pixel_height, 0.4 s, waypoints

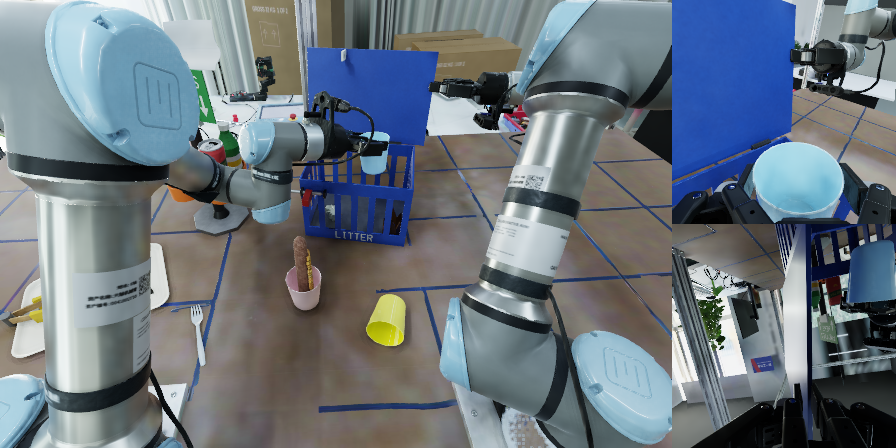R 231 320 833, -100 -2 9, -8 -20 -98, 13. L 84 396 709, 78 31 54, 60 -14 -79, 75. Camera 651, -1 68 73, 100 2 0

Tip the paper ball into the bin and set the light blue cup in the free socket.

R432086331500500500499 L375141255514506510460
